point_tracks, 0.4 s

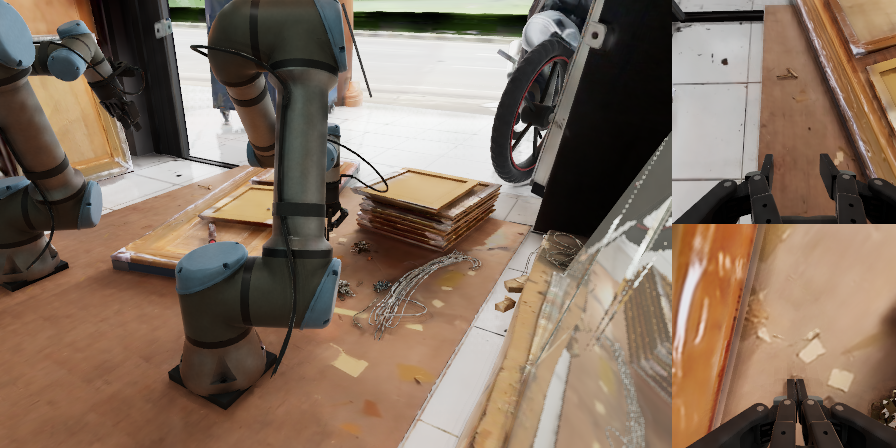R -28 36 1302, 0 91 41, 100 0 0, 4. L -641 -306 1411, 22 68 70, 85 21 -48, 49. Camera 575, 0 -91 -41
0: (325.9, 197.5, 1.253)
1: (322.3, 236.3, 1.302)
2: (330.6, 236.3, 1.302)
10: (110.4, 93.1, 1.327)
11: (139.4, 128.0, 1.395)
12: (125.3, 125.6, 1.428)

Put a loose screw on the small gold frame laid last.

0: (325.9, 195.0, 1.250)
1: (322.8, 234.1, 1.298)
2: (329.9, 234.0, 1.298)
10: (110.3, 93.1, 1.327)
11: (139.4, 128.0, 1.395)
12: (125.3, 125.6, 1.428)
